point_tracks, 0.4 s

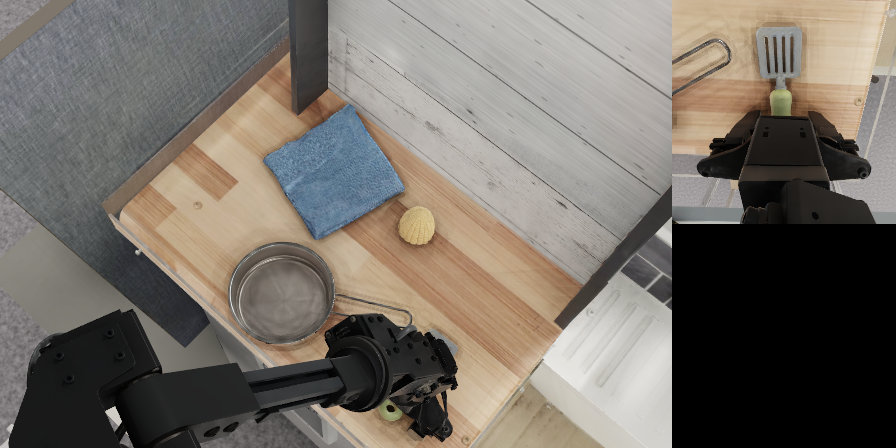R 53 161 743, -1 38 92, 77 59 -24, 45. Camera 761, 0 -38 -93
0: (407.8, 376.5, 0.632)
1: (367.4, 382.5, 0.751)
2: (424.9, 429.8, 0.735)

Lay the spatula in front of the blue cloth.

0: (408.1, 374.0, 0.629)
1: (376.9, 388.6, 0.745)
2: (415.5, 419.3, 0.735)
